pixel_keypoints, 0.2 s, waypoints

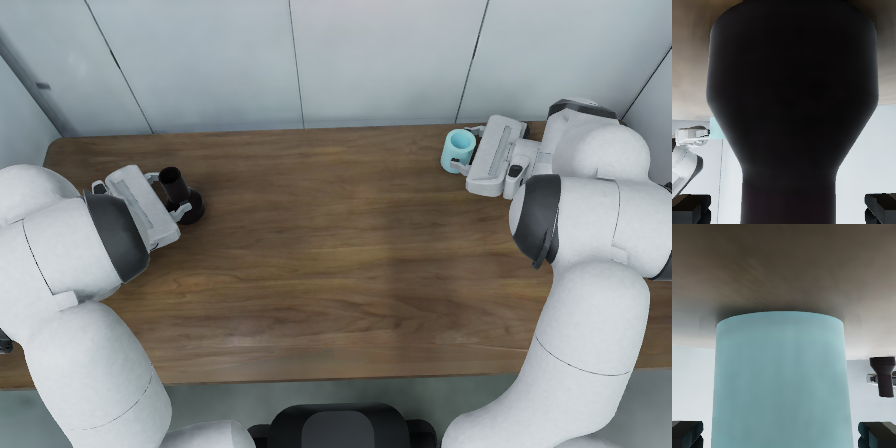R 276 -167 1174, -90 -25 35, -40 80 -45, 78. L -333 -68 1104, 81 -47 36, -59 -69 42, 78. Camera 1013, -2 -48 -88

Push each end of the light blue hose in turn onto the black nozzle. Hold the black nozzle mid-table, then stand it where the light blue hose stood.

R678404501630363501617413502 L287491503331429505353476507
